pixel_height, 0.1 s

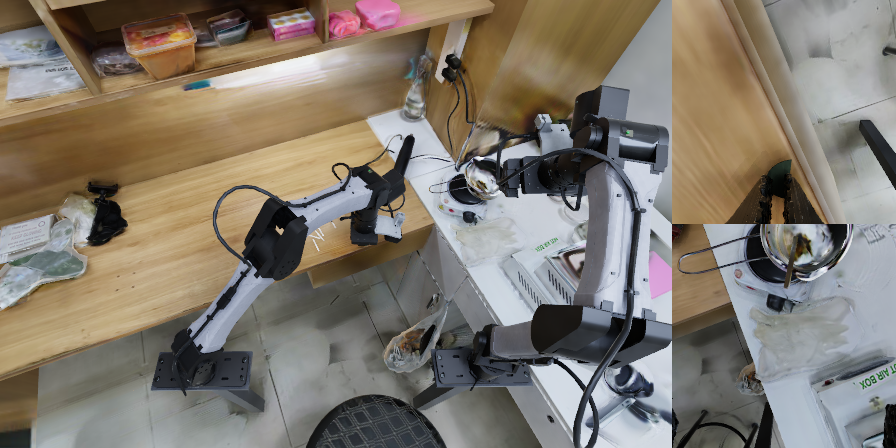R 373 549 442, 1 89 45, 100 -1 1, 94. L 70 844 483, -1 100 0, -3 0 -100, 9. Camera 857, 0 84 54, 100 0 0

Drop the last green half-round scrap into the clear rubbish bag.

R527185308 L365239036503499495498
